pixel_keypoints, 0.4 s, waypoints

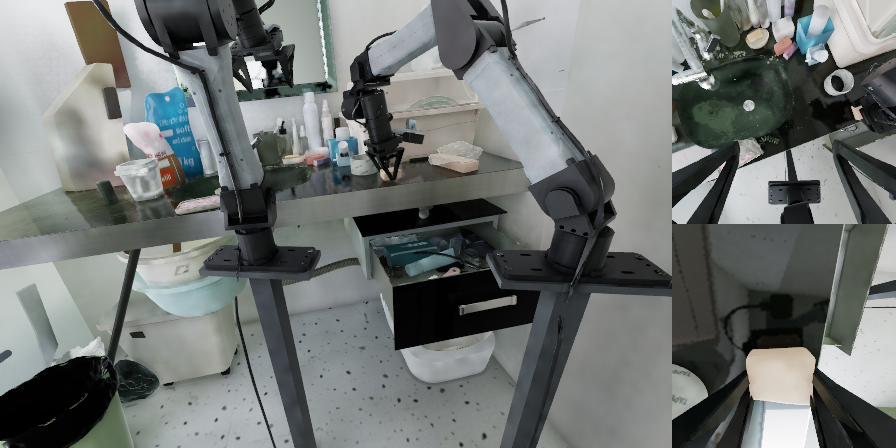R 135 -132 738, 27 87 42, 23 36 -90, 51. L -152 -322 656, 18 60 78, 97 -1 -22, 98. Camera 539, -10 -90 -42

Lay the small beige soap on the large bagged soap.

R592313524594383502601385556 L412201500459286499410295501
